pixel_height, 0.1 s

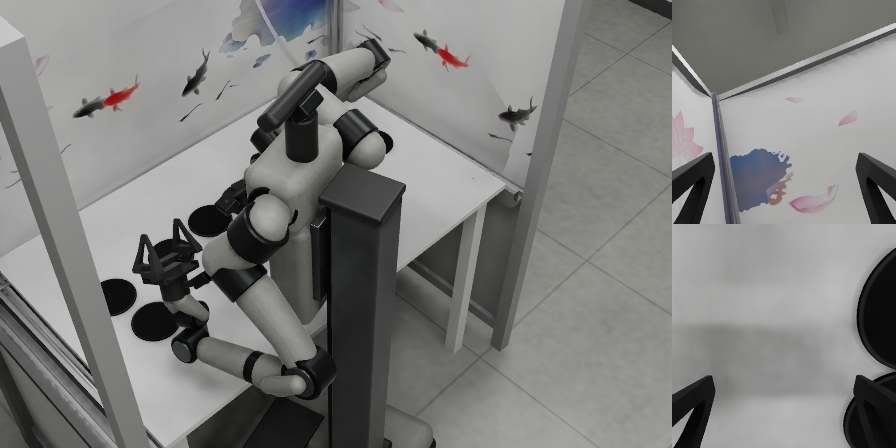R -206 1514 1471, -13 98 -12, -73 -1 68, 89. L -337 1214 1145, -16 -86 48, 52 34 78, 90. Base. Camera 1573, 0 72 69, 100 0 0

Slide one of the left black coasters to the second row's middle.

R249225059494513502500 L162232359500500500499 B500500500
